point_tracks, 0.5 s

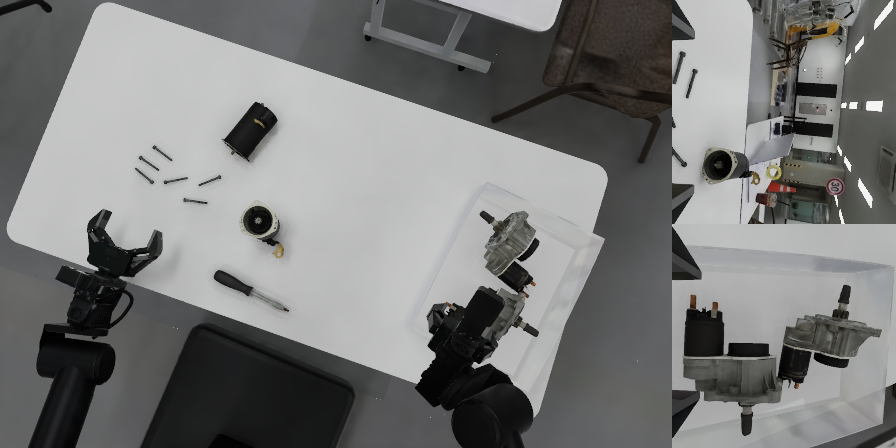R 242 185 1010, 37 -19 91, 83 51 -23, 88. L -393 -20 1059, 37 -92 13, 93 36 -12, 107. Camera 1156, 0 -10 -99
0: (454.4, 348.2, 0.901)
1: (440.1, 307.0, 1.022)
2: (490.7, 339.0, 0.998)
10: (110.2, 270.4, 1.043)
11: (164.8, 225.1, 1.051)
12: (108.1, 202.3, 1.067)

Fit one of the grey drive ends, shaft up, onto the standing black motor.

0: (482.7, 347.0, 0.916)
1: (465.2, 309.6, 1.040)
2: (515.3, 341.9, 1.013)
